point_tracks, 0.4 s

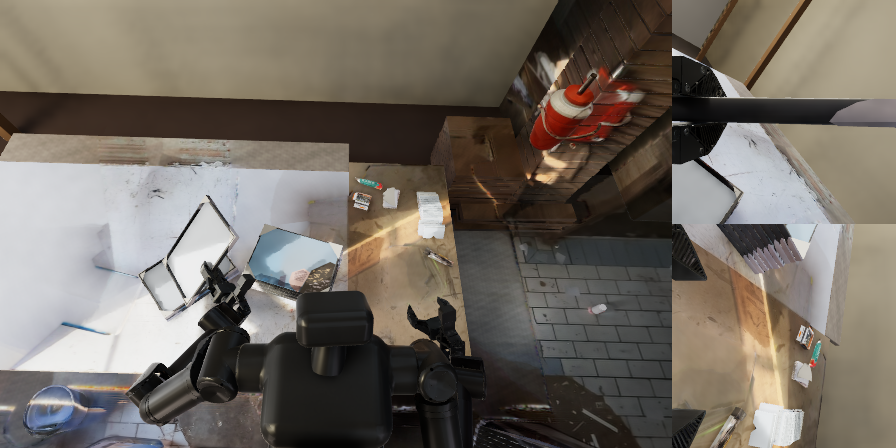R 308 275 1300, -22 -47 86, 97 -22 13, 103. L -473 154 1332, -59 -65 48, 53 14 84, 19. Camera 1538, 2 -47 -88
0: (437.1, 324.0, 1.198)
1: (405.5, 304.9, 1.292)
2: (437.6, 296.3, 1.308)
10: (221.8, 289.6, 1.274)
11: (211.6, 265.9, 1.348)
12: (202.9, 265.5, 1.316)

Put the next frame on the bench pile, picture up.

10: (214.6, 285.0, 1.273)
11: (201.1, 262.5, 1.338)
12: (196.4, 262.7, 1.322)
